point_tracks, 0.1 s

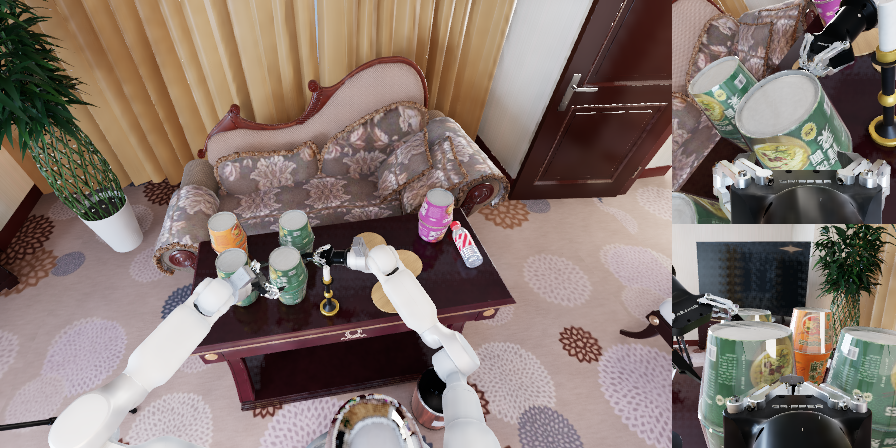R -127 113 1210, -95 0 30, 20 -75 63, 0. L -196 171 1167, 44 -6 90, 61 76 -24, 95. Camera 1111, -3 -69 -72
0: (332.3, 257.5, 1.174)
1: (298.9, 258.8, 1.204)
2: (300.4, 254.1, 1.217)
10: (254.7, 282.5, 1.059)
11: (287.7, 288.6, 1.153)
12: (268.2, 261.4, 1.181)

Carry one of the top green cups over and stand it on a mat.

0: (329.5, 255.4, 1.151)
1: (295.1, 257.5, 1.177)
2: (296.5, 252.7, 1.190)
10: (254.6, 276.1, 1.042)
11: (288.6, 282.2, 1.134)
12: (269.4, 255.2, 1.163)
